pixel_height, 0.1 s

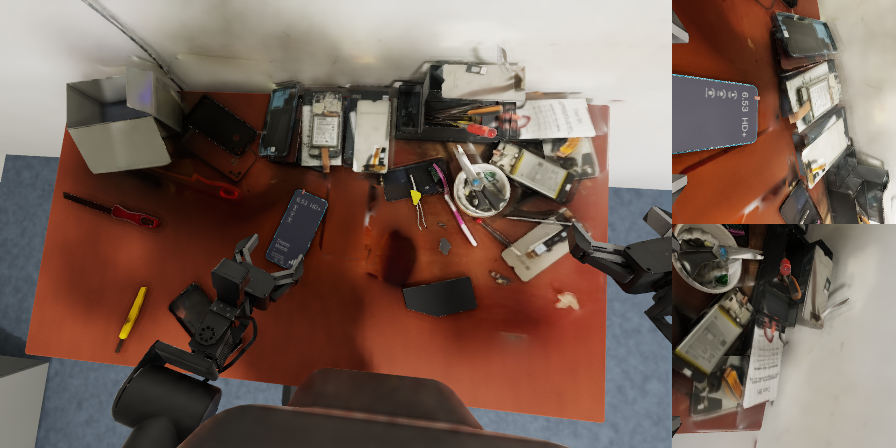R 372 511 70, -16 59 79, 98 0 20, 107. L -163 606 26, 34 58 75, 91 0 -41, 92. Camera 666, -8 99 11, 100 9 0

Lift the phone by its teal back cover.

L286243042500500500501
